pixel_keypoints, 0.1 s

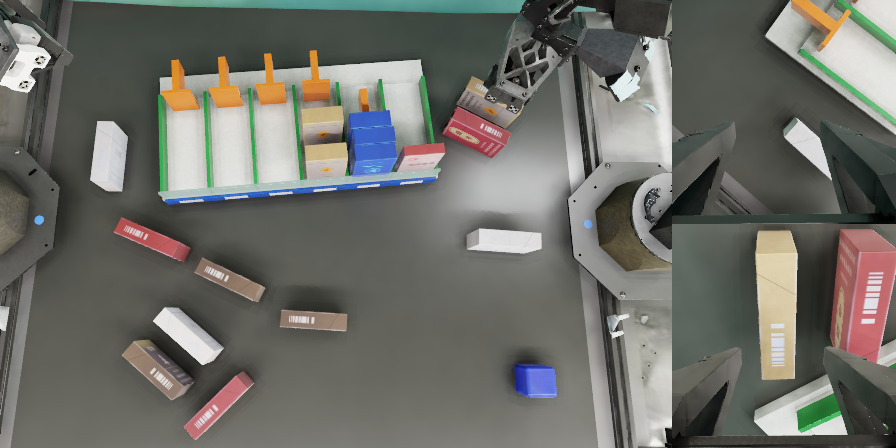R 238 -198 651, -3 22 97, -46 86 -21, 43. L -315 -202 502, 29 -11 95, 68 72 -12, 42. Camera 677, 4 -21 -98

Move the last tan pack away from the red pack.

R705213505674268504658320504 L114169500233257500197196501
